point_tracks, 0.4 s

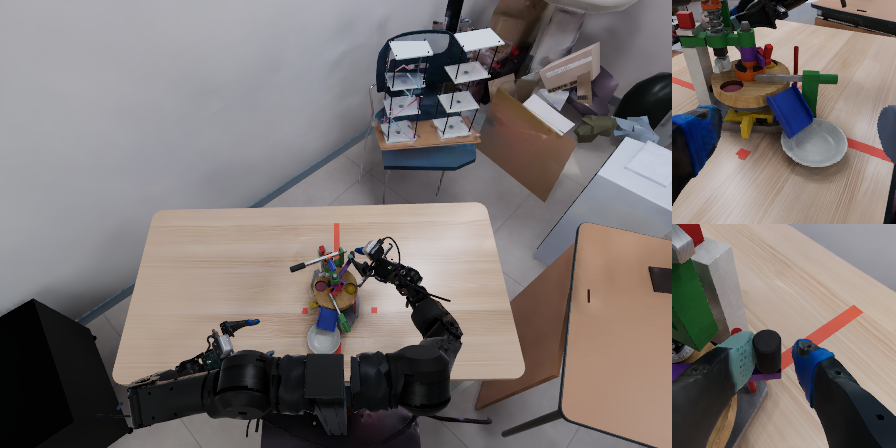R 53 90 1213, -73 -33 60, 63 -68 38, 23. L -185 291 1041, 87 -41 27, 49 75 -45, 83. Camera 1224, -2 -52 -86
0: (385.6, 270.1, 1.141)
1: (349.2, 259.1, 1.205)
2: (358.0, 249.0, 1.221)
10: (219.5, 360.2, 1.009)
11: (272.2, 355.0, 1.017)
12: (255.9, 319.9, 1.064)

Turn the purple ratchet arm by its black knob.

0: (385.2, 270.2, 1.141)
1: (350.7, 257.0, 1.208)
2: (355.1, 251.9, 1.217)
10: (219.5, 360.1, 1.009)
11: (272.3, 355.0, 1.017)
12: (255.8, 319.7, 1.064)
